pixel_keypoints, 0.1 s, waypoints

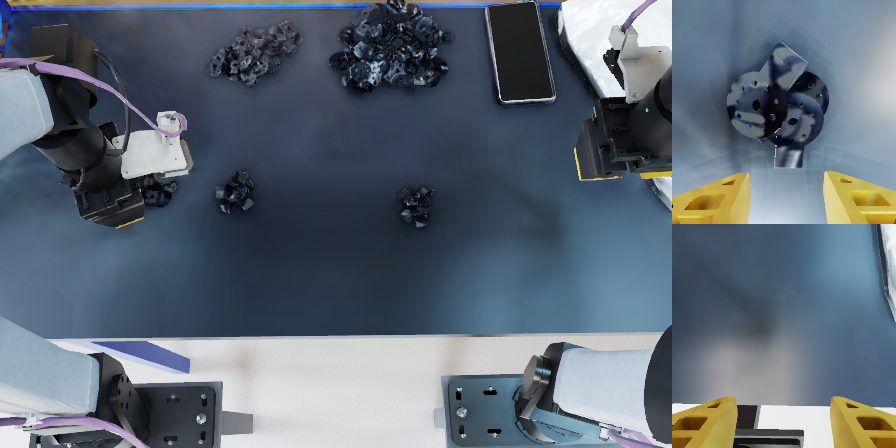R 290 -58 601, 3 33 94, 100 -4 -2, 45. L -262 -34 734, 3 33 95, 37 87 -31, 32. Camera 701, -3 -32 -95

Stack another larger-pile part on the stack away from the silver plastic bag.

R843326500749418500816415500 L255403519300489517290440515
